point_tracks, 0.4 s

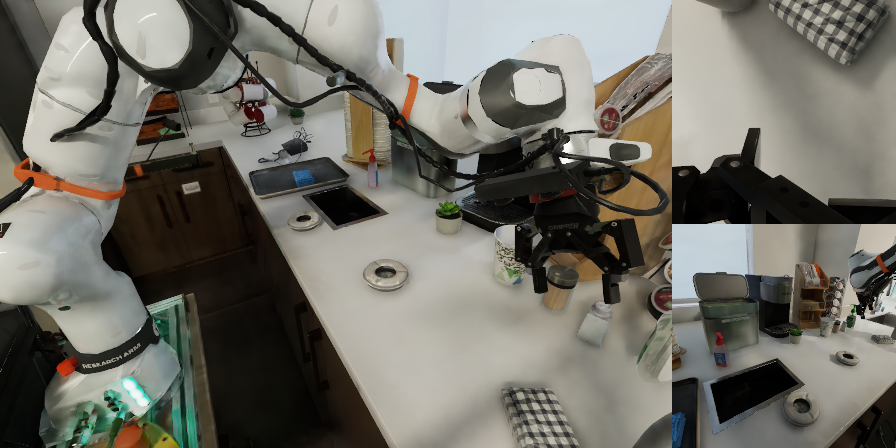R 323 101 446, 9 100 -2, -38 6 92, 88. Camera 484, -9 -87 -49
0: (564.7, 210.8, 0.449)
1: (621.0, 305.6, 0.396)
2: (536.5, 293.2, 0.496)

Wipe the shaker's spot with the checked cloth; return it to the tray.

0: (557.0, 225.7, 0.439)
1: (621.4, 322.5, 0.386)
2: (521.3, 313.8, 0.465)
